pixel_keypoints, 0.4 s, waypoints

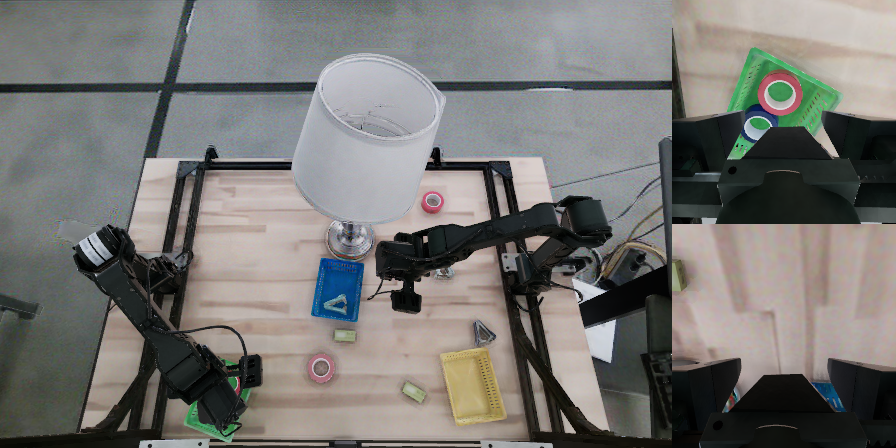R 145 140 1016, -27 40 88, -8 90 -43, 73. L -246 341 898, 1 44 90, 99 -13 6, 78. Camera 1052, -1 -42 -91

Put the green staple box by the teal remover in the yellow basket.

R600507551581512545581557550 L373722500413727500365737499
